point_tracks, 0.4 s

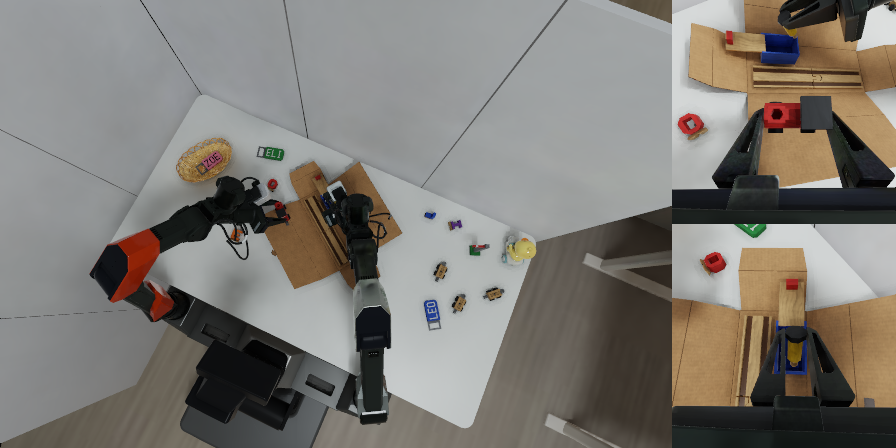R -11 -80 1052, -40 -57 72, 87 -49 9, 19. L -156 -35 1001, 75 -4 66, 39 83 -40, 52. Camera 1103, 0 -20 -98
0: (349.8, 219.6, 0.965)
1: (326.6, 199.7, 1.050)
2: (338.1, 193.3, 1.053)
10: (239.6, 212.2, 0.921)
11: (284.1, 222.3, 0.986)
12: (275.5, 201.0, 1.015)

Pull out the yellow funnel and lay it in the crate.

0: (349.3, 221.4, 0.981)
1: (328.2, 200.9, 1.067)
2: (336.1, 196.6, 1.070)
10: (239.2, 211.9, 0.920)
11: (283.0, 219.9, 0.988)
12: (276.0, 202.5, 1.011)
